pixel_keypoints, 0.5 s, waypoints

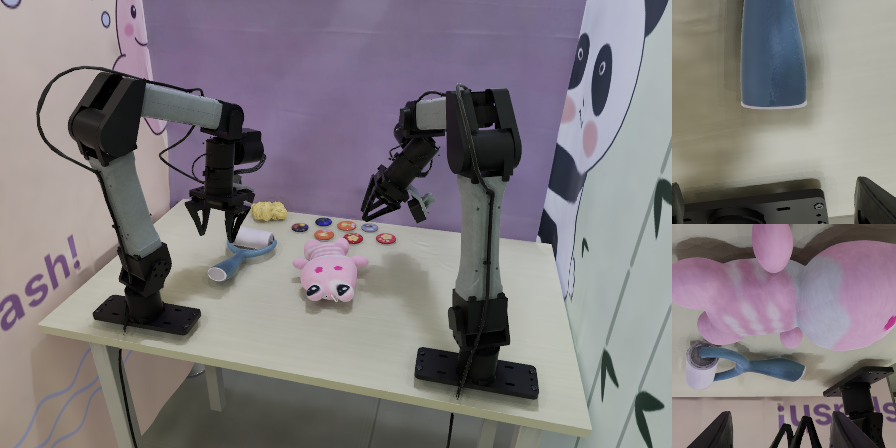R 68 -27 1111, -61 72 34, 0 42 -91, 41. L -249 18 1102, -10 95 31, 92 21 -34, 70. Camera 666, 1 -88 -48

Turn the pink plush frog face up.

R569419500531473502533491497 L384421497403510497364497500
